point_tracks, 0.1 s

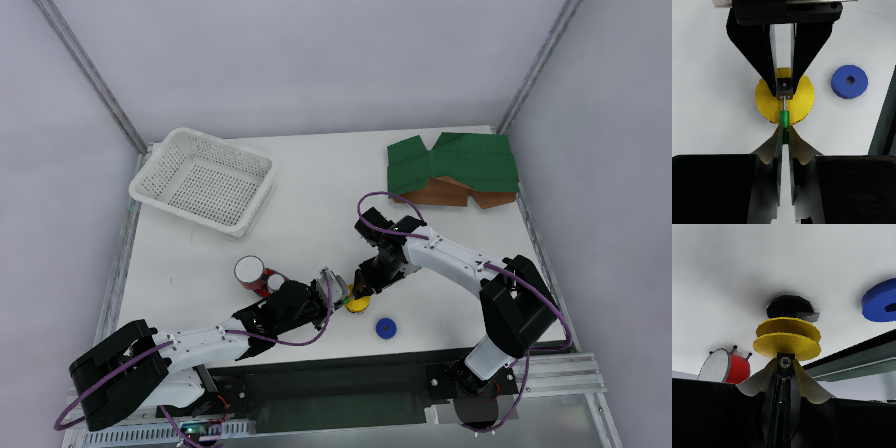R 59 165 920, -21 56 80, 50 76 -41, 17. L 10 184 899, 80 -18 58, 48 77 -42, 9. Camera 959, 0 -48 -88
0: (374.9, 269.0, 0.824)
1: (356.5, 286.0, 0.928)
2: (364.6, 298.7, 0.913)
10: (297.0, 318.3, 0.830)
11: (343.3, 307.2, 0.893)
12: (337.4, 296.7, 0.906)

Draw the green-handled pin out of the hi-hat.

0: (374.7, 269.4, 0.826)
1: (359.1, 289.0, 0.926)
2: (363.5, 296.0, 0.918)
10: (289.9, 323.0, 0.828)
11: (336.0, 309.9, 0.893)
12: (332.0, 302.6, 0.902)
